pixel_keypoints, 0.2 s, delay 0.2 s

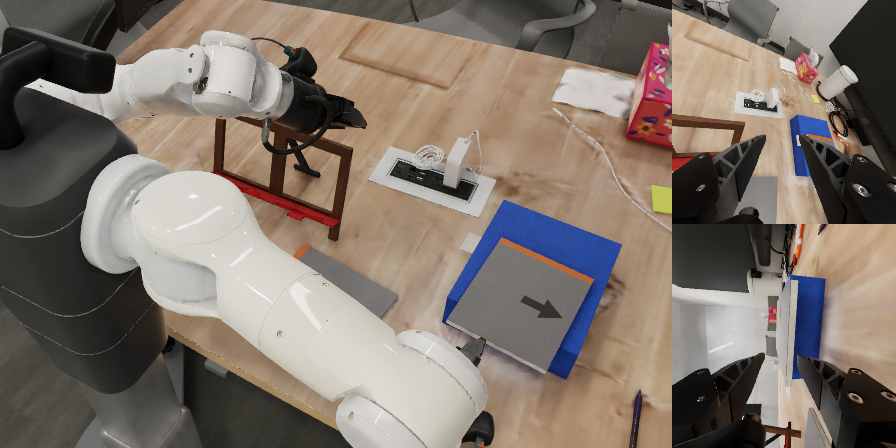R 208 196 1042, 57 -52 64, -6 75 66, 41. L 21 -155 1088, 69 15 71, 71 4 -70, 43. Camera 1009, 0 -67 -74

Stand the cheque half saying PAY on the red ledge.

R600773520638674519632707517 L458324500526353502500357499
